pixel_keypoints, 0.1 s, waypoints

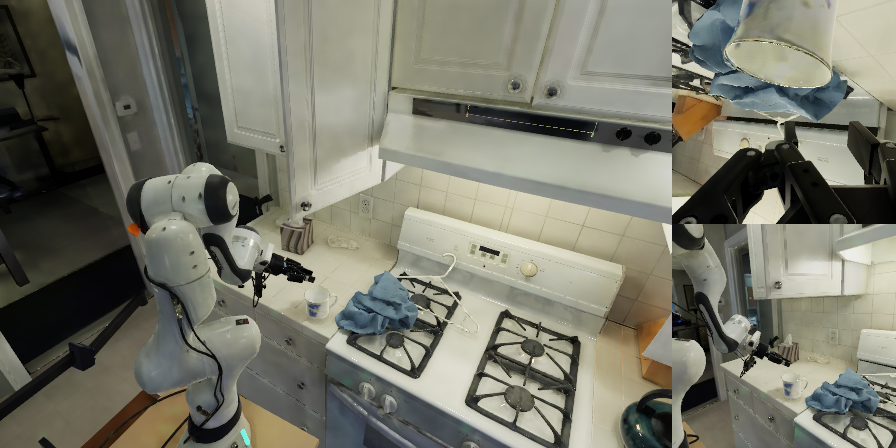R -89 184 1295, 88 34 33, -22 -34 92, 39. Camera 980, 0 -86 -52

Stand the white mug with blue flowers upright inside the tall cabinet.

R443564503476588498474574506
